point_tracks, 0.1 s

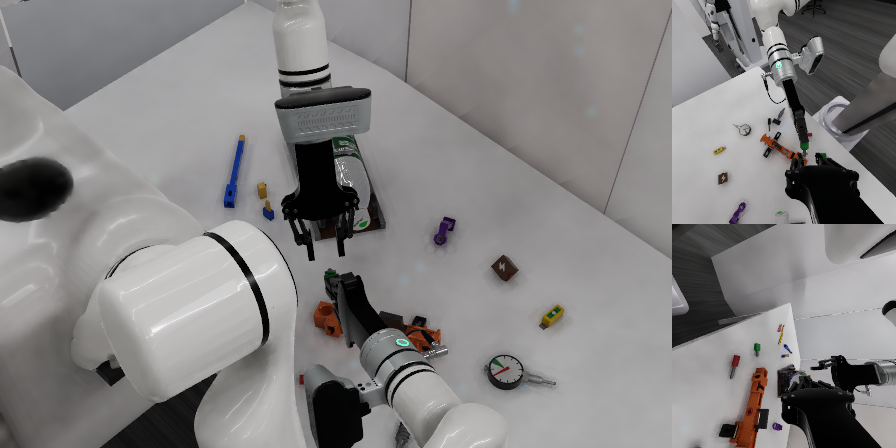R -1 74 1094, -36 -43 83, -9 -87 -49, 8. L -13 27 1106, 11 91 40, -99 14 -5, 24. Camera 1012, 0 -66 -75
0: (375.2, 341.2, 0.994)
1: (335.9, 297.1, 1.101)
2: (333.6, 277.0, 1.087)
10: (313.7, 151.9, 1.058)
11: (307.1, 249.3, 1.105)
12: (343.8, 244.1, 1.107)

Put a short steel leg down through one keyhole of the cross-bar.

0: (375.8, 339.9, 0.992)
1: (336.4, 294.0, 1.097)
2: (335.2, 279.5, 1.088)
10: (313.5, 148.0, 1.055)
11: (307.7, 245.4, 1.103)
12: (344.4, 240.6, 1.104)
